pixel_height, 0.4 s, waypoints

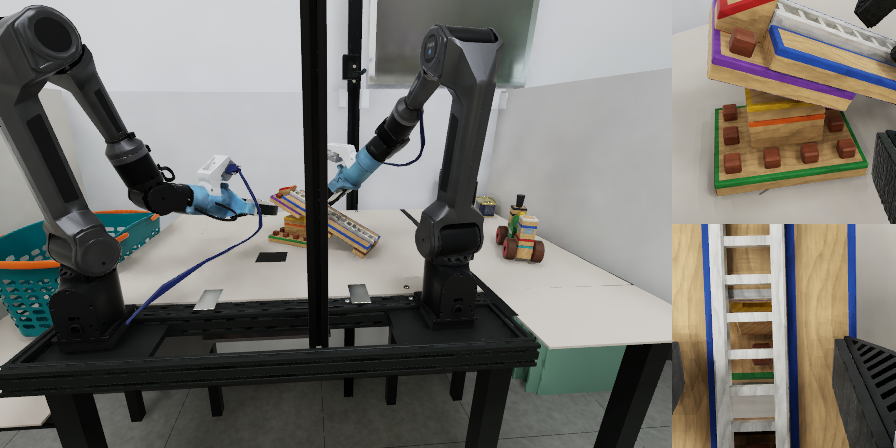R -29 208 817, -64 71 31, 44 1 90, 62. L -185 199 754, 56 28 78, 81 0 -58, 94. Camera 318, 0 31 95, 100 0 0

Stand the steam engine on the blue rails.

R350180171509518497510 L258206119500500500501
